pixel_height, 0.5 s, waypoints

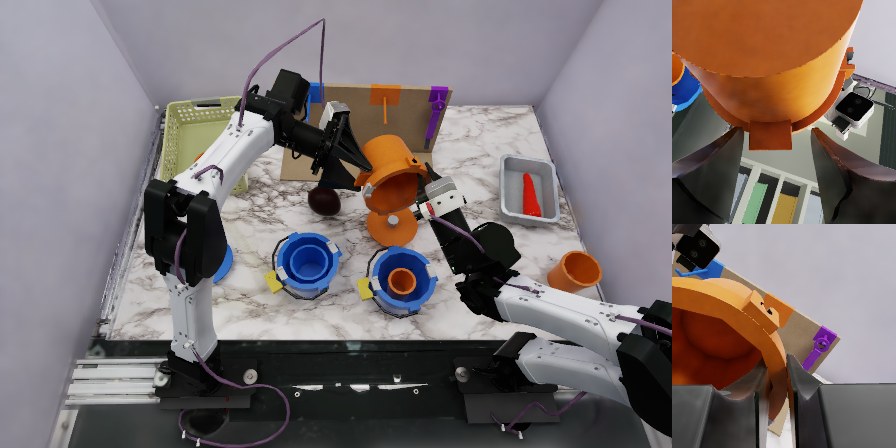R 165 569 431, -38 -28 88, 86 -46 22, 13. L 43 573 430, 93 28 -23, 32 -94 13, 55. Camera 852, 0 87 49, 100 0 0

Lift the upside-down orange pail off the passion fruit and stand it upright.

R462201247448533521487 L259184253523483560501
